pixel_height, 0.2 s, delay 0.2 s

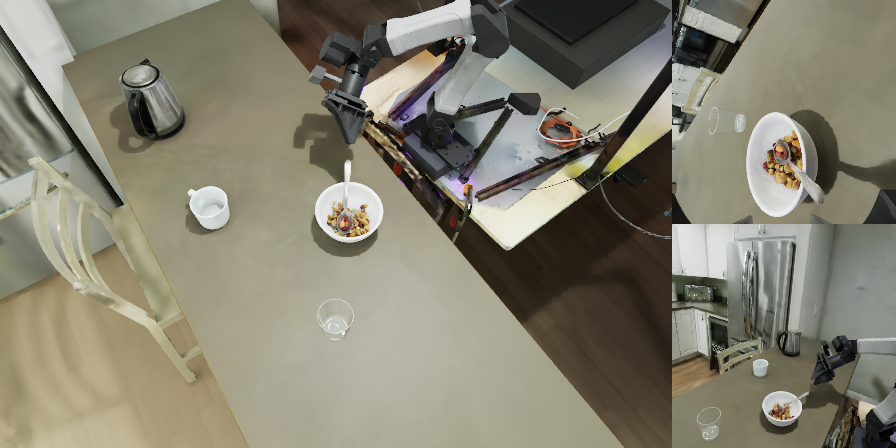R 35 935 784, -35 53 -77, -16 78 60, 45. Camera 1094, 0 86 51, 100 0 0

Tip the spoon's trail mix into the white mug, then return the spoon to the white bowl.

R354145143484503482502
